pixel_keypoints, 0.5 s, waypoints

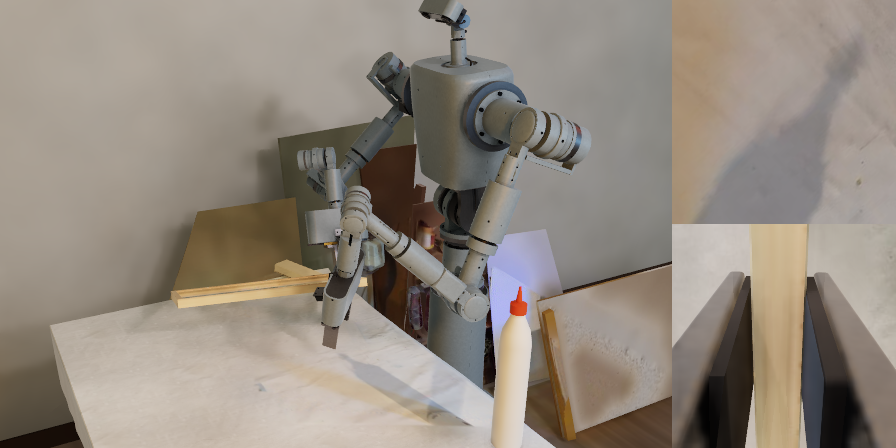R 15 134 1909, 9 100 0, -96 9 -26, 12. L 1 225 1612, -11 74 66, 32 -60 73, 79. Camera 875, 0 -94 -34

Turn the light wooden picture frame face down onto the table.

R483504510496568486488570487 L502591512506615514479654529
